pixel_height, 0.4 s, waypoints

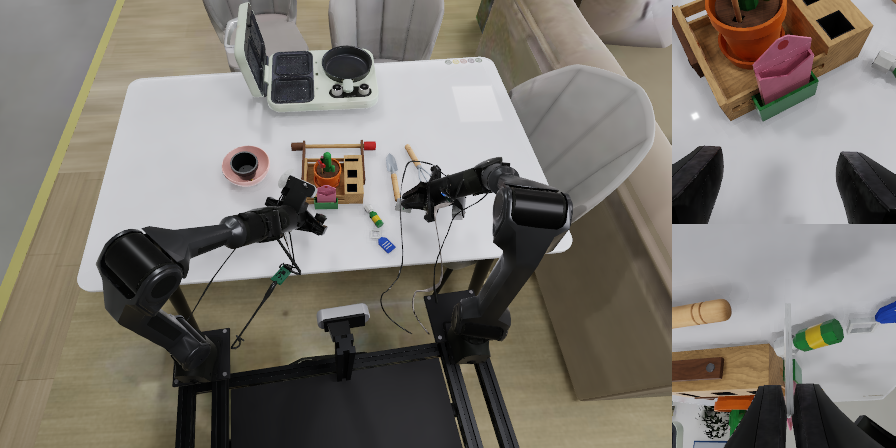R 176 804 529, -71 69 16, -22 0 -97, 2. L -74 793 488, 30 75 59, 86 5 -50, 62. Camera 885, -1 87 50, 100 1 0

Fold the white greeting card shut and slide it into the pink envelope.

R391200118506503515498 L308215083497501499501
